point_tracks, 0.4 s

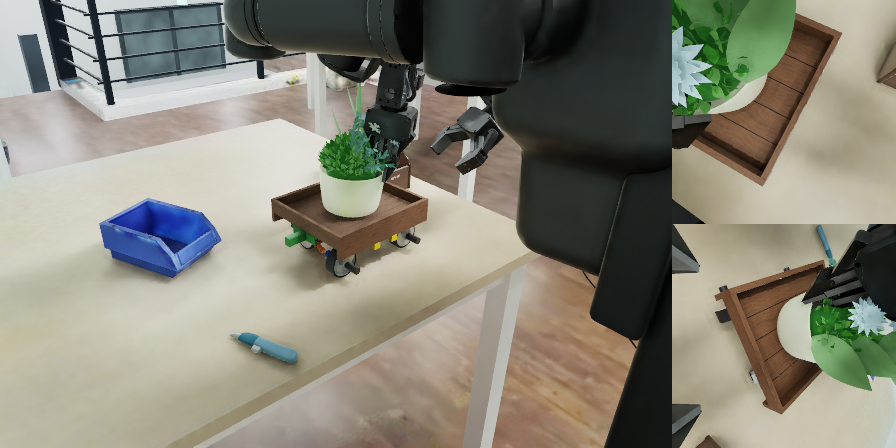R 210 -119 1082, -71 69 13, -28 -45 85, 100. L 84 -94 992, -11 85 51, 93 26 -24, 7. Camera 551, 0 -88 -47
0: (488.8, 120.0, 1.067)
1: (457.2, 175.0, 1.031)
2: (430.0, 153.0, 1.133)
10: (393.4, 107.8, 0.931)
11: (390.0, 173.6, 0.989)
12: (375.6, 170.0, 0.996)

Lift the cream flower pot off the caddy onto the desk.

0: (488.8, 120.0, 1.066)
1: (457.1, 174.9, 1.031)
2: (430.0, 153.1, 1.133)
10: (392.4, 84.2, 0.911)
11: (386.7, 152.1, 0.971)
12: (375.9, 149.5, 0.976)
